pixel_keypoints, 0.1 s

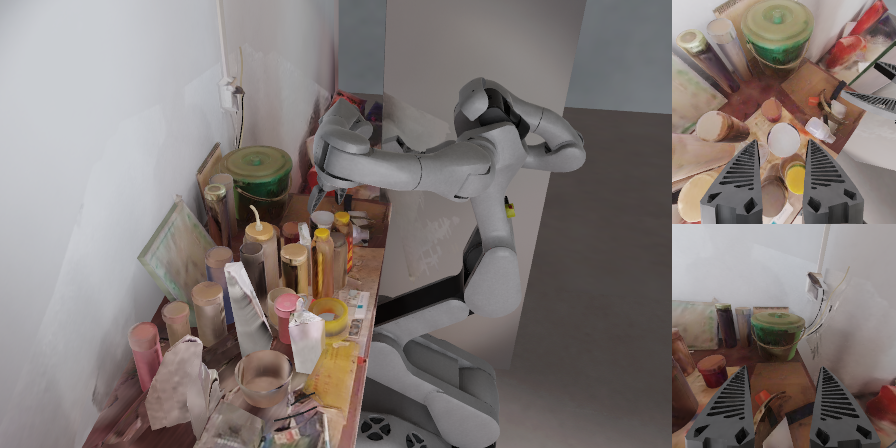R 48 -162 2107, -88 13 46, 31 -59 75, 119. L -33 -55 1879, -22 58 78, 83 -31 46, 85. Camera 1234, 0 -83 -56

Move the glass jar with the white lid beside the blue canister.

R548416500508442502521410498 L498432500505463501473481499
